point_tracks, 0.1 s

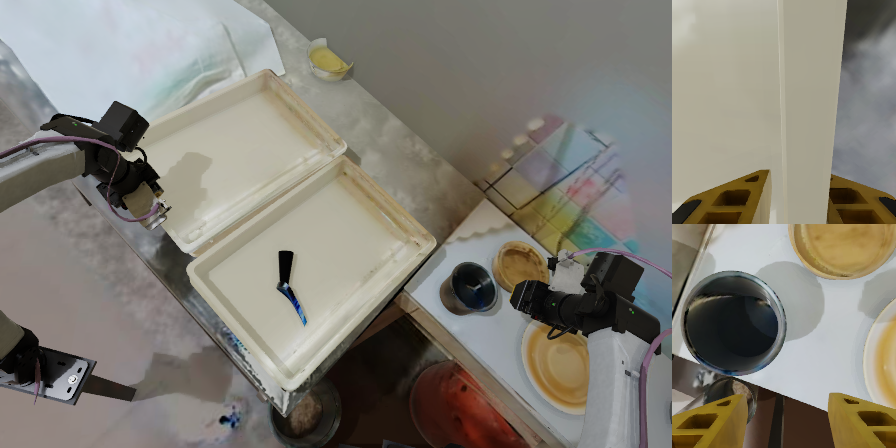R 388 155 799, -7 7 100, 92 39 3, 42. L -392 -53 837, 3 32 95, -74 65 -19, 17. Camera 884, 22 -44 -87
0: (568.8, 310.3, 0.679)
1: (516.0, 295.5, 0.798)
2: (544.0, 307.3, 0.800)
10: (117.5, 173.7, 0.723)
11: (141.5, 204.4, 0.833)
12: (156.3, 193.2, 0.840)

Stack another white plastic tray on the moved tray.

0: (568.6, 310.5, 0.679)
1: (515.9, 295.6, 0.798)
2: (543.9, 307.5, 0.800)
10: (115.1, 169.3, 0.706)
11: (149.0, 195.4, 0.820)
12: (156.7, 189.2, 0.822)
